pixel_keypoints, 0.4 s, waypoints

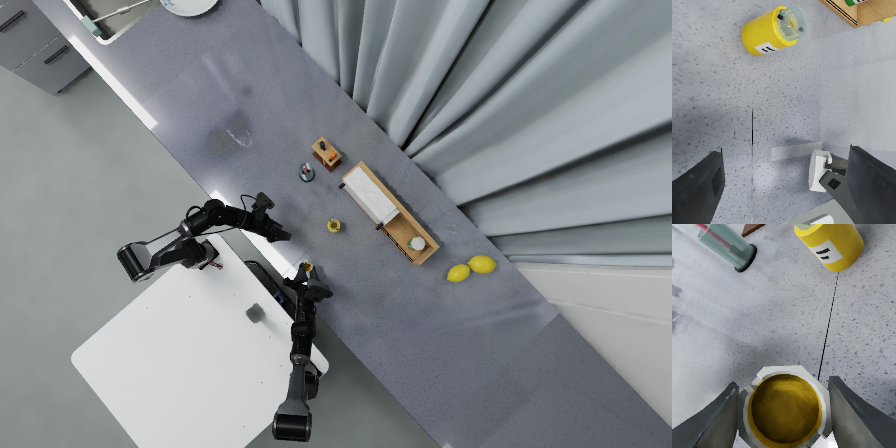R -96 147 1205, 0 -84 54, 71 38 60, 43. L -170 24 1157, 74 26 62, 51 39 -77, 69. Camera 1299, 0 -10 -100

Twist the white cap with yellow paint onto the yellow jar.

R477641491476583462481582444 L423510496461537485450532485
